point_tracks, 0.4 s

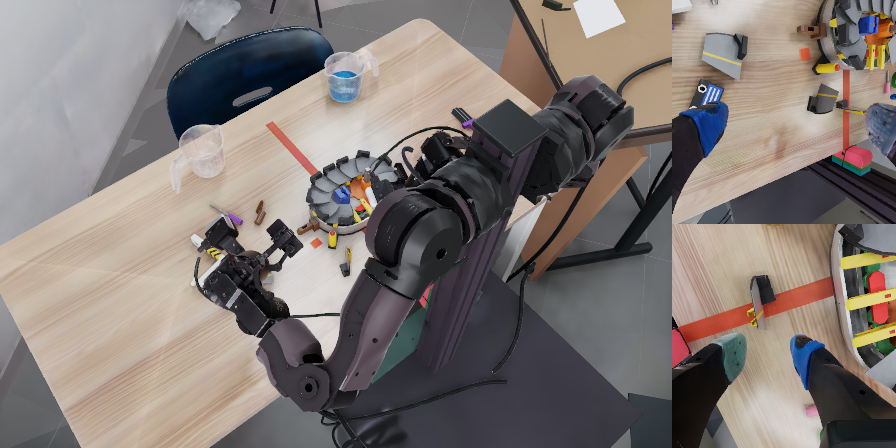R 118 2 1205, -32 61 73, -33 -79 52, 29. L -117 56 1087, 18 -14 97, 72 -65 -22, 92. Camera 1105, 0 -53 -85
0: (423.2, 184.8, 1.118)
1: (401.6, 235.4, 1.192)
2: (392.0, 215.1, 1.218)
10: (247.4, 270.6, 0.970)
11: (291.8, 235.2, 1.075)
12: (246.8, 276.7, 1.100)

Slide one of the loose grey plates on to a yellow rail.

0: (424.3, 183.5, 1.120)
1: (407.8, 236.3, 1.193)
2: (393.0, 217.8, 1.215)
10: (247.4, 270.5, 0.970)
11: (291.9, 235.2, 1.075)
12: (246.8, 276.6, 1.100)
